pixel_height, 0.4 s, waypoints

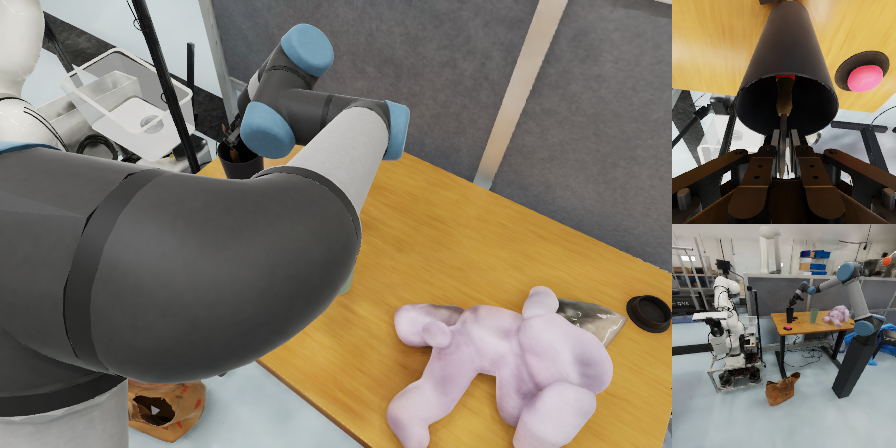R -204 565 644, -57 78 25, -41 0 -91, 8. Camera 760, 0 80 60, 100 1 0

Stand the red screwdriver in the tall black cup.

R234142182500500500493
